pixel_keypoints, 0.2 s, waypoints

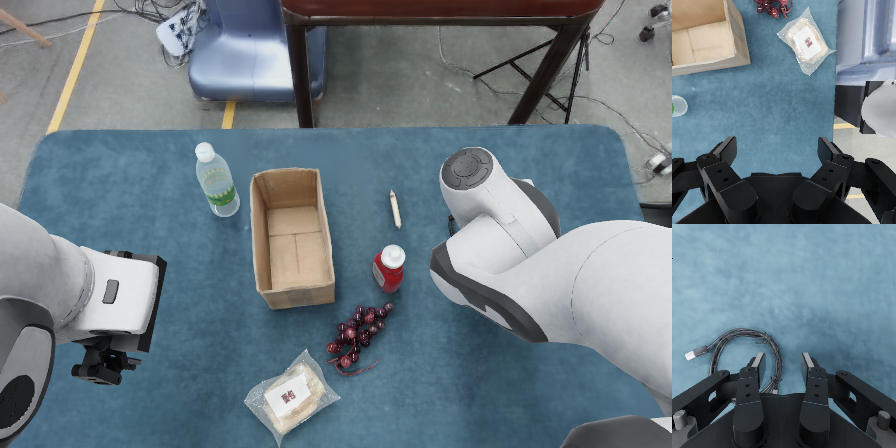R 310 34 839, 42 33 85, 8 92 -40, 38. L -253 129 541, 1 39 92, -4 92 -39, 85. Camera 864, 0 -39 -92

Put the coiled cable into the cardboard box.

R645498515649505515656550513
